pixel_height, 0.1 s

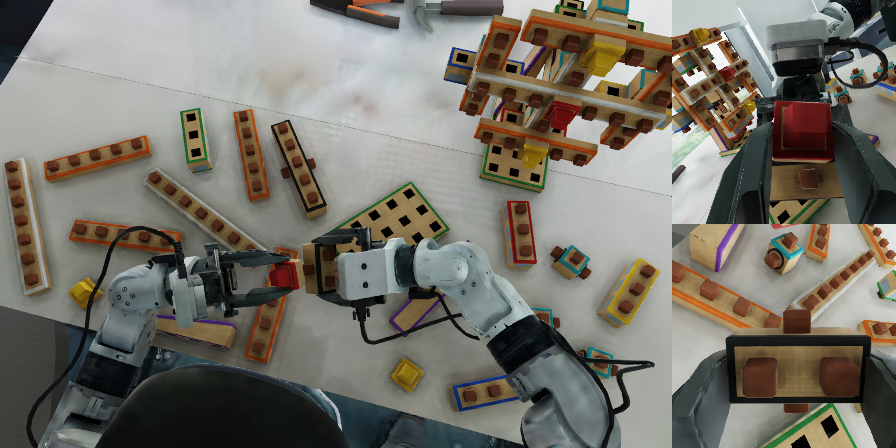R -17 603 188, -86 48 13, -8 -39 92, 63. L -62 544 160, 99 -15 5, 12 51 -85, 31. Camera 687, 0 92 38, 100 0 0

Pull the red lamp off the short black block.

R327268078501500499459 L275275146499499500469
